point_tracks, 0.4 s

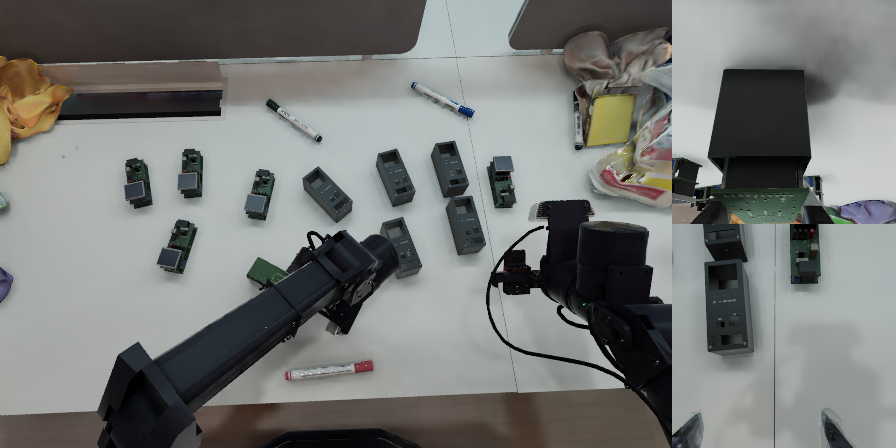R 288 51 645, -3 -22 98, 100 -4 2, 57. L -84 96 712, -50 6 87, -47 82 -32, 34. Camera 756, 1 -38 -93
0: (577.5, 288.1, 0.528)
1: (505.4, 259.6, 0.644)
2: (557.0, 257.6, 0.645)
10: (318.7, 287.9, 0.608)
11: (276.0, 297.5, 0.703)
12: (292.9, 268.7, 0.721)

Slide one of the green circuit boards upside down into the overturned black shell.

0: (577.7, 287.9, 0.527)
1: (505.4, 259.5, 0.644)
2: (557.2, 257.6, 0.645)
10: (318.7, 288.2, 0.608)
11: (271.7, 305.3, 0.698)
12: (297.1, 261.9, 0.725)
